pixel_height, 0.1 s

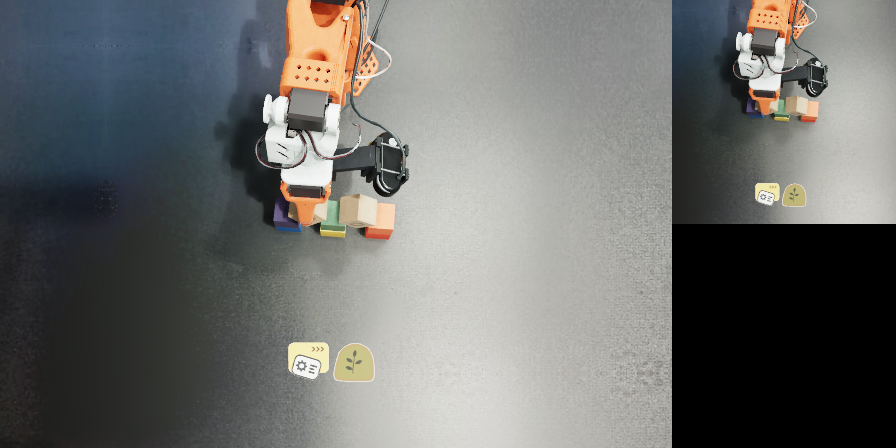R -29 616 161, -3 98 -21, 8 22 97, 29. Camera 705, 0 98 22, 100 0 0

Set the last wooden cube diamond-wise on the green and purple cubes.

R309203089500500500490
